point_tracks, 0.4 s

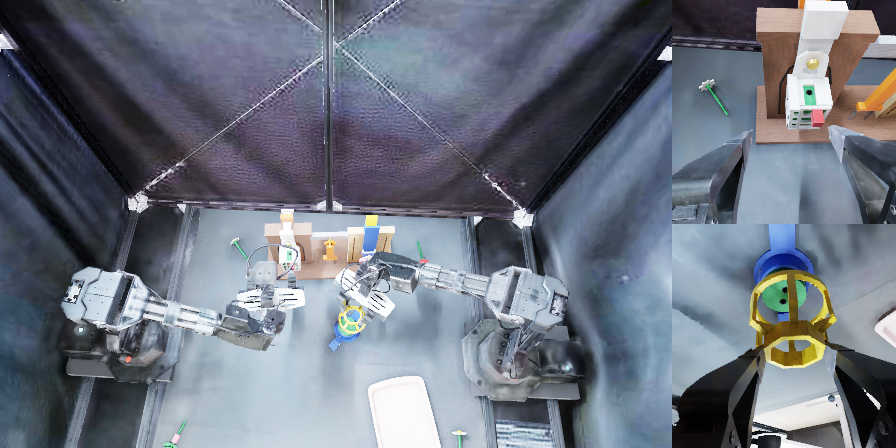R 44 228 1164, -21 64 74, 78 57 -27, 43. L -148 124 1137, -2 -50 87, 100 -7 -2, 61. Camera 1267, 1 -44 -90
0: (365.7, 289.1, 1.075)
1: (343.6, 307.0, 1.172)
2: (363.4, 322.5, 1.155)
10: (270.7, 306.8, 1.033)
11: (292.2, 273.6, 1.136)
12: (259.2, 275.9, 1.138)

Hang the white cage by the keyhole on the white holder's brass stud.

0: (361.5, 294.3, 1.096)
1: (343.8, 316.5, 1.185)
2: (350.0, 321.3, 1.180)
10: (247.6, 288.4, 0.990)
11: (275.5, 273.2, 1.107)
12: (241.5, 275.8, 1.110)
